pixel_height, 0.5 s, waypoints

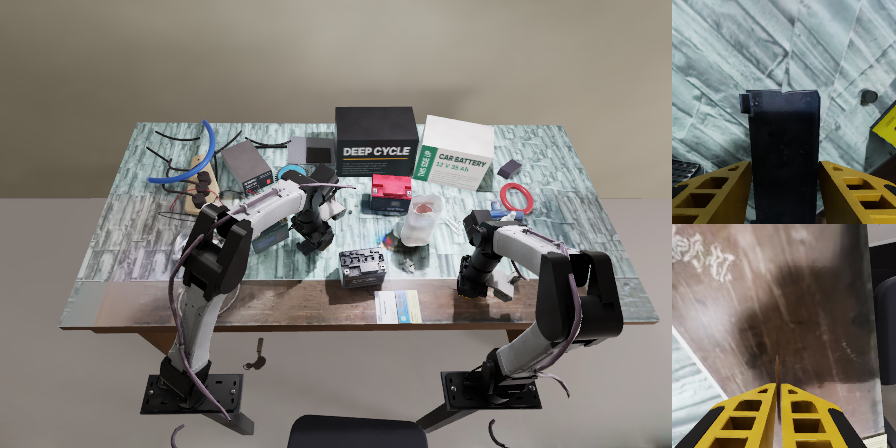R 351 900 401, 0 100 -7, -32 -7 -95, 2. L -33 874 534, 12 99 9, 70 -2 -71, 42. Camera 931, 2 83 55, 100 -3 0

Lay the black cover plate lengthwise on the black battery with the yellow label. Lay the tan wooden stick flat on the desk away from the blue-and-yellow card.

R482287052508498500498 L337239131510540489496
